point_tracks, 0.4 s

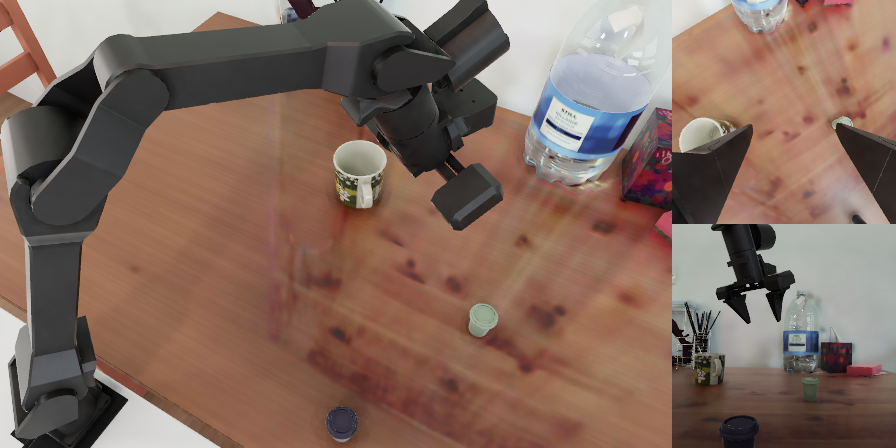R 127 -48 602, 41 39 82, 46 69 -56, 86. Camera 616, 0 -62 -79
0: (413.3, 129.3, 0.503)
1: (417.3, 156.7, 0.631)
2: (468.6, 213.7, 0.572)

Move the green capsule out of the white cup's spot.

0: (488.1, 230.4, 0.511)
1: (475.7, 246.6, 0.639)
2: (515.9, 318.9, 0.575)
